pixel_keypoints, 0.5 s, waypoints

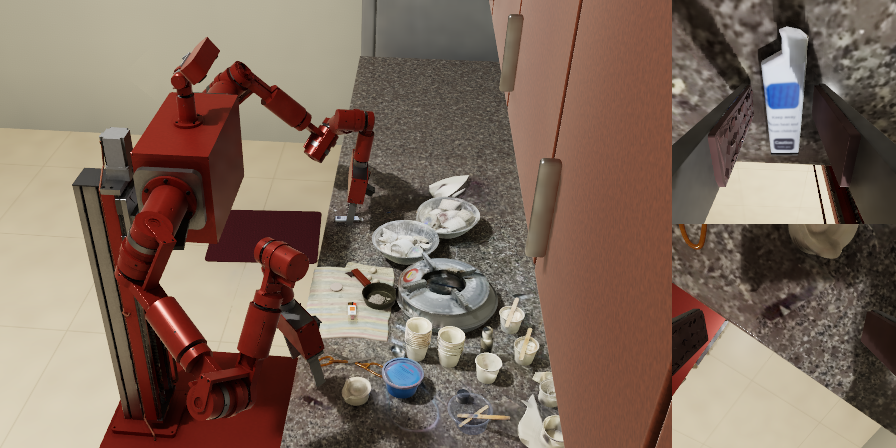R -59 289 1612, 22 79 57, 51 41 -76, 94. L 40 -23 2223, -15 81 56, -4 57 -82, 35. Camera 1254, 0 -83 -56

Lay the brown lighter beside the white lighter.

R457648500458688500485734500 L521425487514488487515472488
